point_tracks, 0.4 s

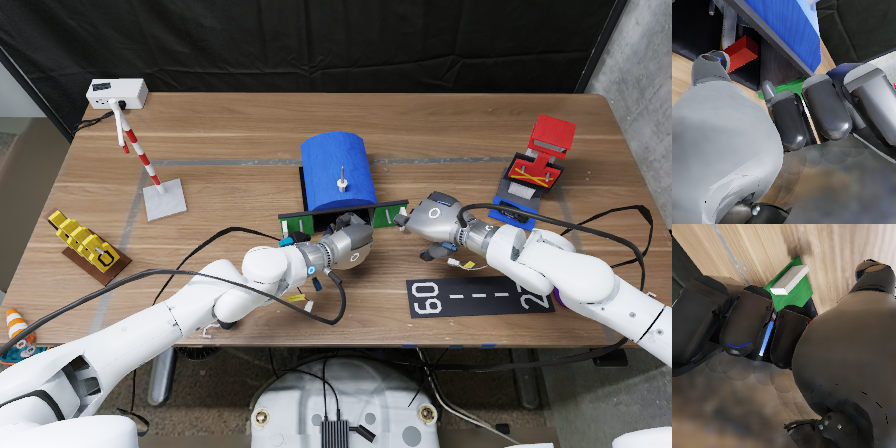R 165 29 901, 15 15 98, 55 81 -21, 66, tips -90 -126 224, -86 -204 225, -38 -138 130, -17 -140 127, 0 -150 119. L 18 2 955, -10 -62 78, 99 -12 3, 43, tips -59 145 220, -60 200 221, -22 148 125, -2 150 121, 15 159 110. Camera 869, 0 -53 -85
0: (418.8, 230.4, 0.784)
1: (404.5, 221.3, 0.910)
2: (429.1, 255.4, 0.892)
3: (-0.090, -0.126, 0.224)
4: (-0.086, -0.204, 0.225)
5: (-0.038, -0.138, 0.130)
6: (-0.017, -0.140, 0.127)
7: (0.000, -0.150, 0.119)
10: (351.6, 262.7, 0.861)
11: (358.8, 223.0, 0.956)
12: (329.9, 226.6, 0.954)
13: (-0.059, 0.145, 0.220)
14: (-0.060, 0.200, 0.221)
15: (-0.022, 0.148, 0.125)
16: (-0.002, 0.150, 0.121)
17: (0.015, 0.159, 0.110)

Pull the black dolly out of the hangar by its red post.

0: (418.9, 230.3, 0.784)
1: (404.2, 220.8, 0.910)
2: (429.5, 255.8, 0.892)
3: (-0.089, -0.127, 0.225)
10: (349.1, 252.4, 0.886)
11: (355.4, 214.8, 0.980)
12: (329.2, 218.0, 0.978)
